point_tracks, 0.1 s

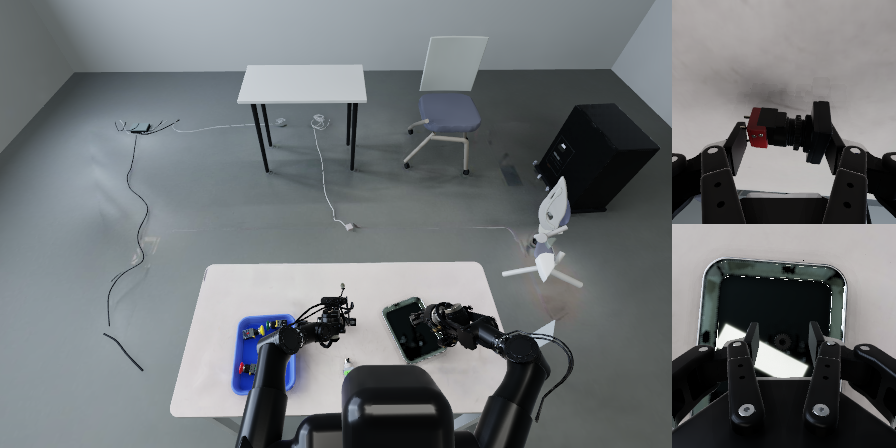R 308 333 1260, -20 21 96, 90 -34 26, 45. L 12 372 1312, 11 22 97, -99 0 12, 63. Camera 1294, 0 -62 -78
0: (434.4, 315.3, 1.145)
1: (411.6, 317.3, 1.251)
2: (426.2, 310.2, 1.268)
10: (335.6, 322.1, 1.196)
11: (328.5, 319.8, 1.317)
12: (349.9, 320.5, 1.307)

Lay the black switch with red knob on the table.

0: (434.4, 315.3, 1.145)
1: (411.4, 317.4, 1.251)
2: (426.3, 310.2, 1.268)
10: (335.7, 322.9, 1.202)
11: (333.9, 320.8, 1.321)
12: (344.7, 321.1, 1.316)
